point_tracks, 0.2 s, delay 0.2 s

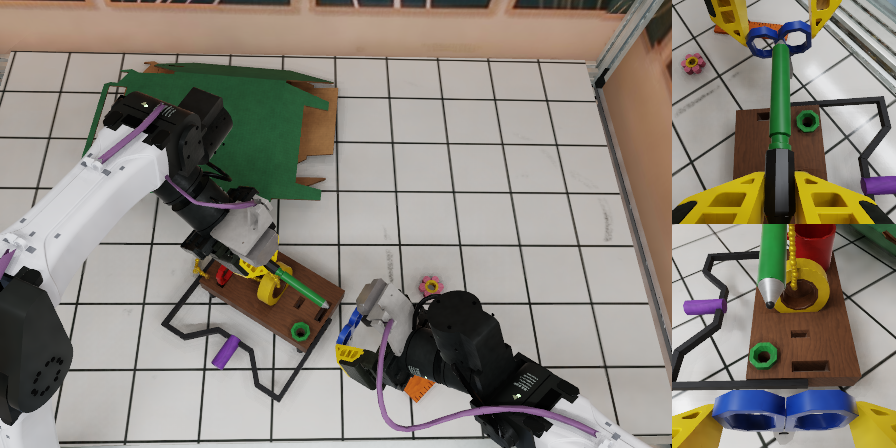R 27 138 752, -76 -15 63, 51 -74 44, 60. L -93 47 735, 58 64 50, -56 76 -31, 14. Camera 859, 5 -44 -90
0: (437.2, 356.7, 0.676)
1: (341.3, 355.5, 0.734)
2: (371.6, 304.8, 0.769)
10: (197.1, 199.1, 0.675)
11: (255.4, 271.5, 0.730)
12: (271.3, 250.8, 0.741)

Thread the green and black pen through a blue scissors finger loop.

0: (435.6, 346.5, 0.663)
1: (337.9, 333.8, 0.718)
2: (365.3, 290.1, 0.744)
10: (197.0, 199.3, 0.675)
11: (258.5, 267.4, 0.732)
12: (268.0, 255.1, 0.738)
